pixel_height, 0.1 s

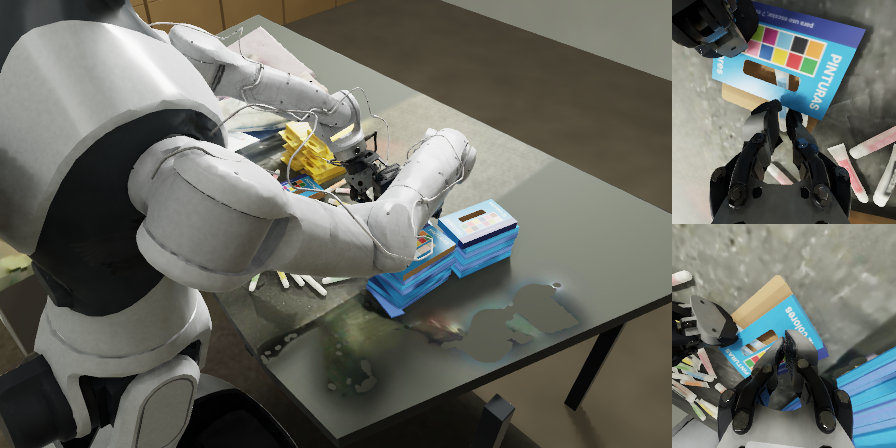R 175 816 926, -9 92 37, 92 23 -33, 0. L 99 828 965, 43 85 -29, -81 23 -54, 5. Camera 844, 0 67 74, 100 0 0

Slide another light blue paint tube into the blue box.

R415218028 L380211016500499500498
